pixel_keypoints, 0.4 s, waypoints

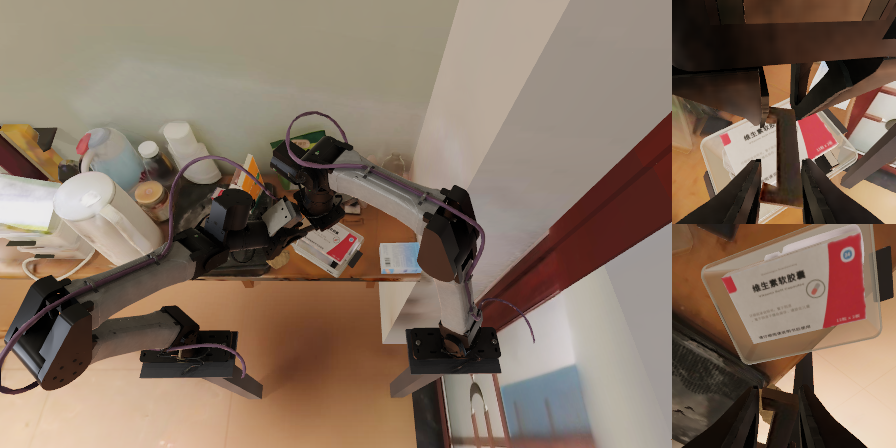R -41 -7 851, -7 41 91, 62 73 -28, 21. L -84 13 841, 78 -8 62, 42 80 -43, 21. Camera 922, 1 -50 -87

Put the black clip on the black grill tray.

R484460499475482503491511496 L414515496465512502461503491
